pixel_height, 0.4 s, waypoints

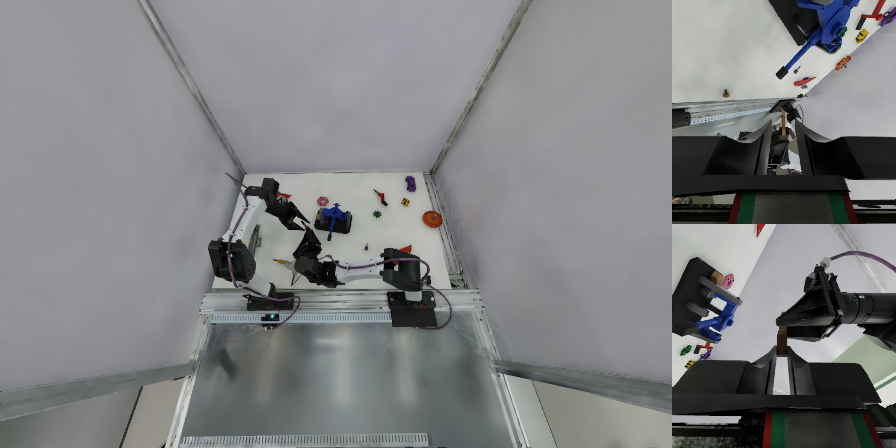R -127 747 378, -35 19 92, -60 -80 -6, 15. L -150 757 422, 61 79 5, 61 -51 61, 34. Camera 970, -2 87 49, 100 2 0

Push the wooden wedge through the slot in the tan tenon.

R309233222500500500485 L302223223500500500501
